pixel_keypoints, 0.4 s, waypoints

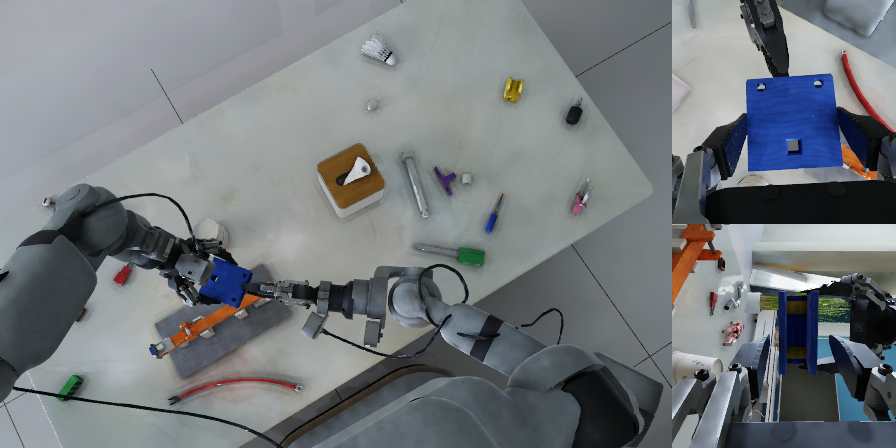R -154 117 1144, -99 -10 7, -4 -23 -97, 51. L -197 105 1139, 50 37 78, -36 91 -20, 70. Camera 1365, 0 -24 -97

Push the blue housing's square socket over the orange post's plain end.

R468604502406597500399591504 L345555500386606504397569496
